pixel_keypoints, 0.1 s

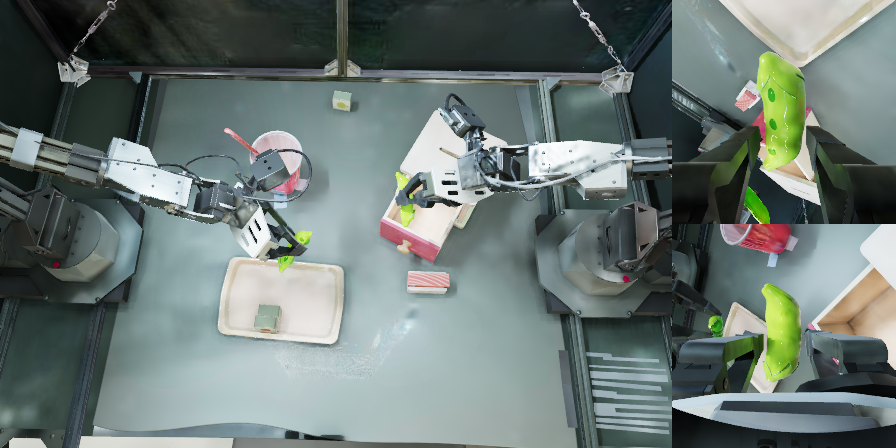R 118 -41 849, -68 14 72, 72 -3 69, 33. L -69 28 872, 70 30 65, -41 -57 71, 31. Camera 955, -1 -38 -92

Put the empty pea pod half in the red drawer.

R632433498571460524580459496 L410504497458534495462546522
